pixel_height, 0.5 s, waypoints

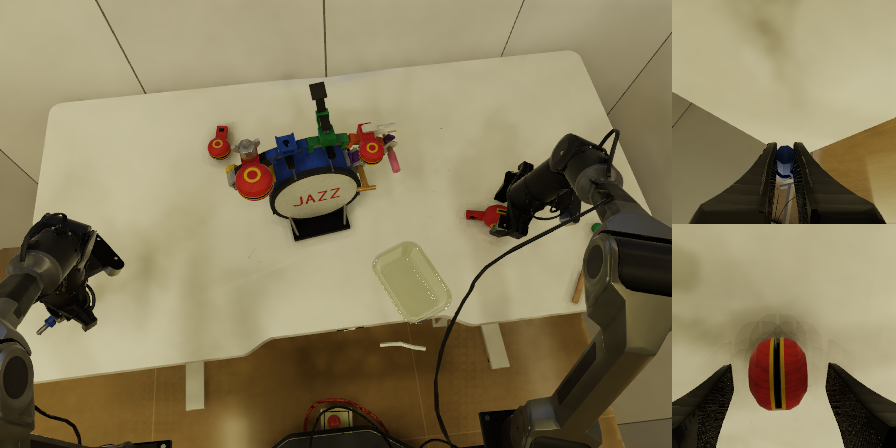R 303 828 412, -24 97 7, -27 0 -96, 69. L -455 790 218, -43 88 -20, 70 18 -69, 12. Camera 868, 0 90 43, 100 1 0

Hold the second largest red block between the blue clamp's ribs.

R498217029500498500459 L059307089502499501488
